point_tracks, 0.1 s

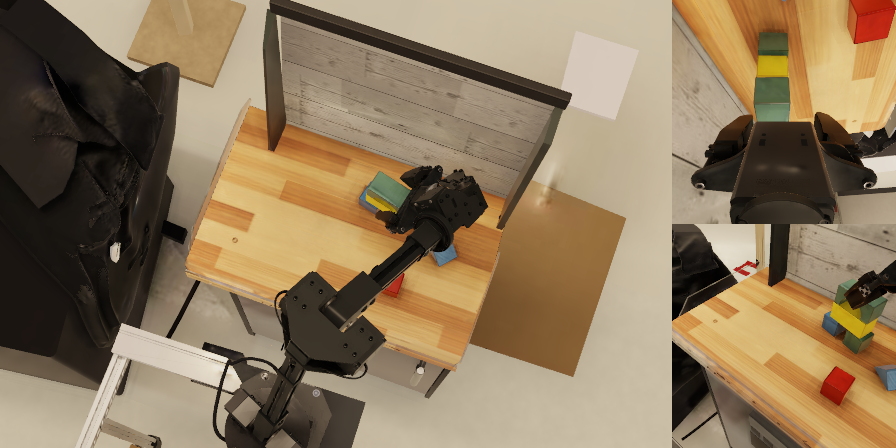R 79 -32 1392, -45 -2 89, -53 81 -25, 51. Camera 1442, 0 -26 -97
0: (449.3, 198.7, 1.285)
1: (412.5, 176.9, 1.401)
2: (383.8, 221.5, 1.384)

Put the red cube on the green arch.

0: (462.9, 208.7, 1.242)
1: (423.6, 185.0, 1.358)
2: (396.7, 233.8, 1.342)
